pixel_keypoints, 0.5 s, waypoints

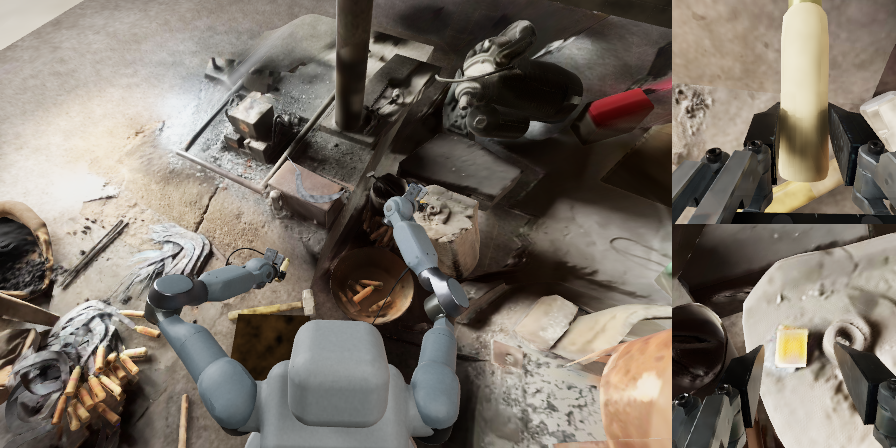R 354 -95 1523, 47 -15 87, 78 54 -32, 48. L -235 213 1565, 12 16 98, 95 28 -16, 28. Camera 1614, 2 -53 -85

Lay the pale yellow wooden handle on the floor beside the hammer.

R576470500578461499590471501 L421581507431582509427581505
